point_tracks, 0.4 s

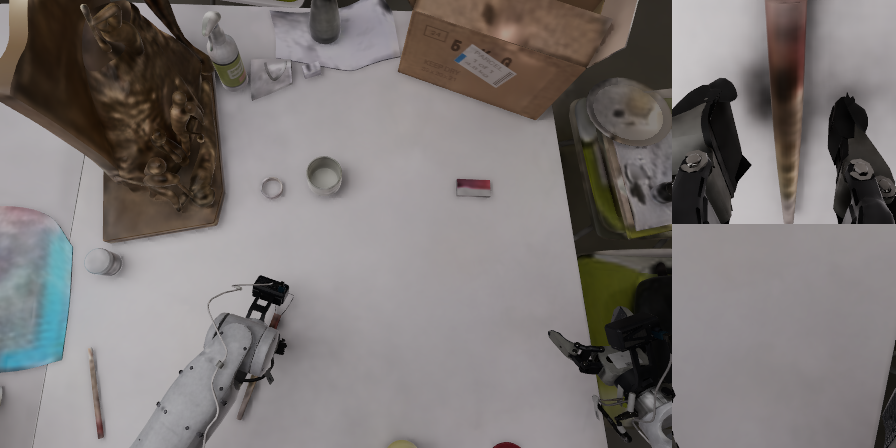R 439 171 726, -25 -62 74, 95 -29 9, 120. L -151 252 884, 0 25 97, 95 31 -8, 48. Camera 940, 0 -25 -97
0: (634.4, 379.7, 0.637)
1: (545.1, 331.4, 0.720)
2: (615.6, 307.3, 0.732)
10: (256.3, 341.6, 0.767)
11: (281.4, 344.8, 0.881)
12: (252.2, 334.6, 0.886)

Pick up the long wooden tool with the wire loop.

10: (258.0, 342.1, 0.779)
11: (282.4, 345.3, 0.892)
12: (253.8, 335.2, 0.897)
